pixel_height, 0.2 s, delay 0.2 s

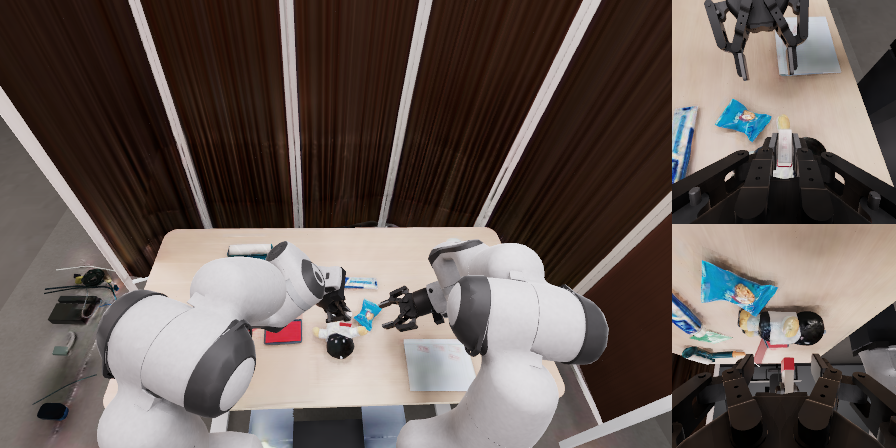R 184 996 524, -83 55 -6, 7 -1 -100, 60. L 60 964 510, 56 82 -8, -11 -2 -99, 14. Camera 1128, 2 74 67, 100 -3 0

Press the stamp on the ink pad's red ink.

R363319128501502497499 L346314164500500500486
